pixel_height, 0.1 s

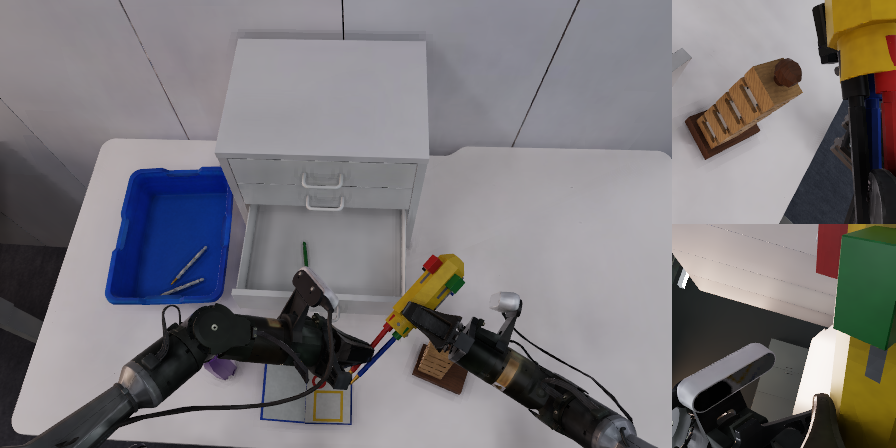R 84 696 220, -84 -7 54, 10 96 27, 44. L 10 706 167, 84 55 3, 42 -60 -68, 7. Camera 1014, -3 89 46, 100 4 0

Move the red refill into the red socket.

R415310317499502500456 L363349308501500501493
